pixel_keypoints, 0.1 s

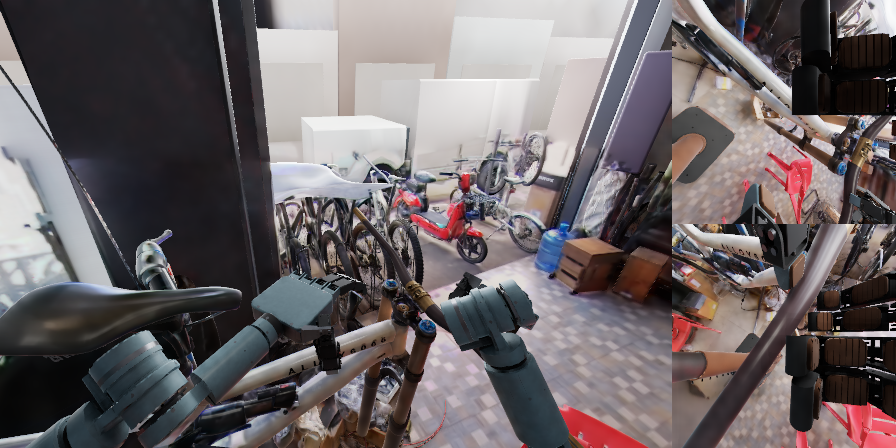R 276 238 646, -60 79 14, -69 -42 -59, 26, tips -73 -74 107, -76 -117 114, -47 -111 103, -14 -81 61, 5 -92 53. L -6 205 535, 15 88 45, 20 -47 86, 143, tips -81 48 120, -116 207 90, -91 219 86, -12 82 60, 8 92 52. Base. Head -15 25. Camera 1697, -1 -90 -44

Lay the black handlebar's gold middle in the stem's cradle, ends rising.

R660597501626660488622658512t501499499i500500500m500500500r500500500l500500500 L485589500505618504486728495t500500500i500500500m500500500r500500500l500500500 B500500500 E500501
